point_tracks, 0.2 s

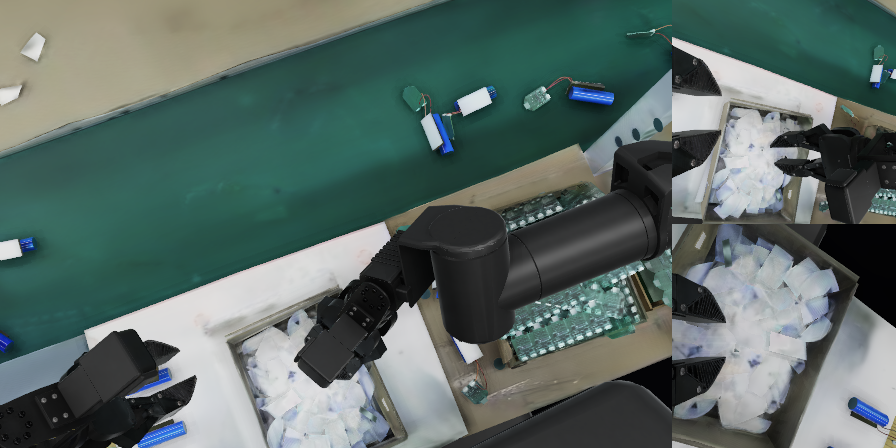R -16 182 932, -31 55 78, -76 -64 15, 32. L -177 161 751, 41 -7 91, 57 80 -19, 33. Camera 1030, 0 -24 -97
0: (352.8, 318.3, 0.839)
1: (338.6, 370.3, 0.928)
2: (309.6, 344.7, 0.936)
10: (94.6, 405.9, 0.642)
11: (187.6, 391.8, 0.745)
12: (162.3, 351.3, 0.756)

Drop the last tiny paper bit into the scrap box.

0: (353.0, 316.2, 0.821)
1: (338.6, 369.7, 0.910)
2: (308.9, 343.5, 0.918)
10: (94.8, 406.0, 0.642)
11: (187.8, 392.0, 0.745)
12: (162.2, 351.1, 0.756)
